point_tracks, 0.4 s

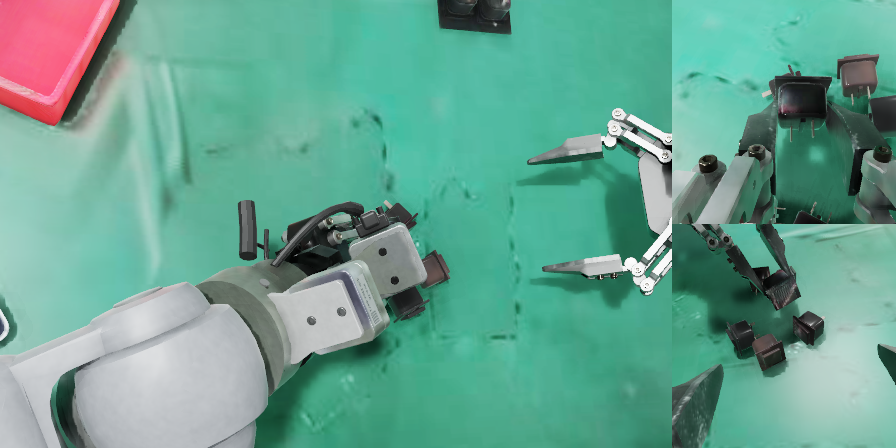R 166 -8 692, -94 15 31, -7 -96 26, 88. L 38 15 697, 42 -24 88, 39 92 7, 27. Camera 697, 25 -27 -93
0: (698.7, 190.5, 0.656)
1: (549.5, 280.0, 0.678)
2: (531.8, 151.9, 0.707)
10: (318.4, 286.5, 0.592)
11: (393.8, 268.2, 0.699)
12: (371.7, 215.4, 0.696)

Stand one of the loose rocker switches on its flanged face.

0: (698.7, 190.5, 0.656)
1: (549.5, 279.9, 0.678)
2: (531.8, 151.8, 0.706)
10: (332.1, 247.2, 0.585)
11: (395.2, 231.6, 0.694)
12: (399.9, 208.0, 0.689)
